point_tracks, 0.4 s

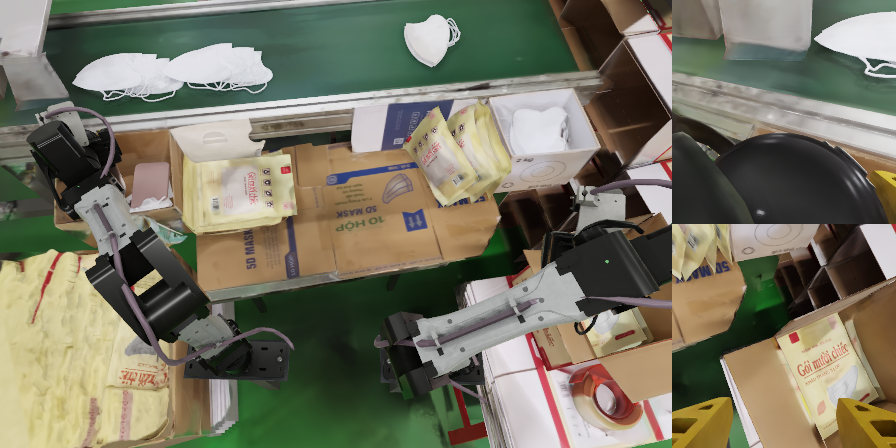R 367 38 677, 30 -16 94, 95 9 -29, 52. L -509 -158 876, -52 -49 70, 85 -39 36, 83. Camera 967, 0 -41 -91
0: (598.4, 269.2, 0.564)
1: (552.7, 246.7, 0.688)
2: (605.3, 251.6, 0.667)
10: (82.7, 167.7, 0.791)
11: (102.7, 134.9, 0.894)
12: (47.0, 151.8, 0.857)

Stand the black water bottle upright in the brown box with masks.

0: (598.6, 269.3, 0.564)
1: (552.7, 246.6, 0.688)
2: (605.6, 251.5, 0.667)
10: (96.5, 180.3, 0.827)
11: (106.9, 151.9, 0.926)
12: (75.1, 160.9, 0.905)
